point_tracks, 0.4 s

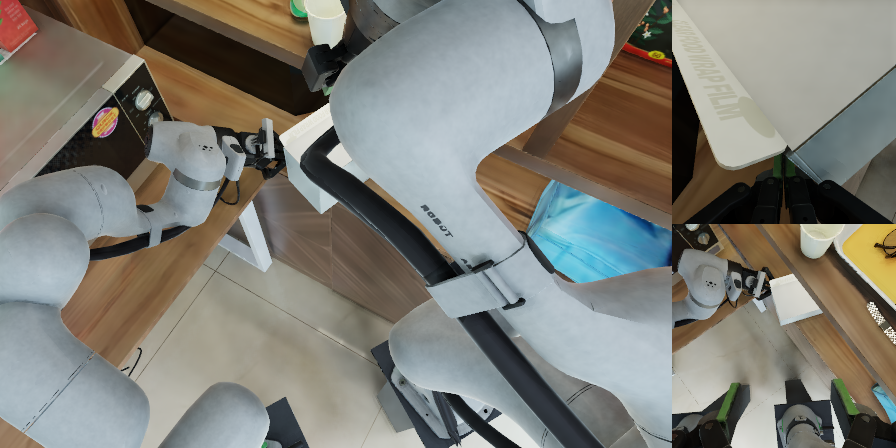R 25 -179 566, -17 3 98, 90 -40 17, 74. L -104 -167 1161, 78 -1 63, 11 99 -12, 0. Camera 1037, 0 -43 -90
0: (385.3, 27.7, 0.448)
1: (321.2, 86.2, 0.558)
2: (392.7, 58.5, 0.574)
10: (248.6, 150.8, 1.085)
11: (293.2, 159.0, 1.160)
12: (292.4, 151.0, 1.162)

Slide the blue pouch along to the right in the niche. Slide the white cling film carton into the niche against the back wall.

0: (385.4, 27.8, 0.448)
1: (321.0, 86.5, 0.558)
2: (393.0, 58.6, 0.574)
10: (262.8, 159.5, 1.065)
11: (306.1, 175.6, 1.137)
12: (306.4, 167.6, 1.142)
